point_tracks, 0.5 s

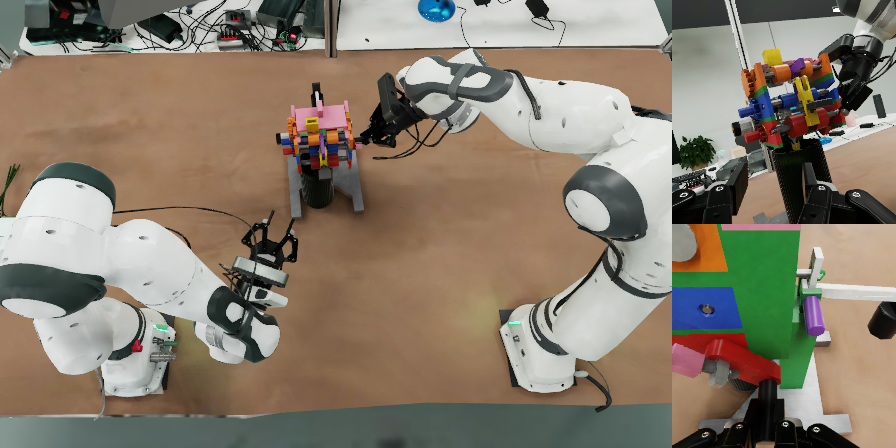R 81 -230 1142, -68 34 65, -10 -92 37, 17. L -133 -13 1047, 34 -91 22, 92 38 12, 44. Camera 1172, 0 -39 -92
0: (401.2, 115.6, 1.064)
1: (367.2, 143.9, 1.136)
2: (365.4, 132.2, 1.149)
10: (263.2, 264.4, 1.021)
11: (294.1, 223.7, 1.051)
12: (269.5, 213.8, 1.044)

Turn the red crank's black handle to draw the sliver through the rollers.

0: (400.3, 111.0, 1.061)
1: (366.0, 137.9, 1.135)
2: (364.9, 131.7, 1.142)
10: (263.2, 264.4, 1.021)
11: (294.2, 223.7, 1.051)
12: (269.4, 213.8, 1.044)
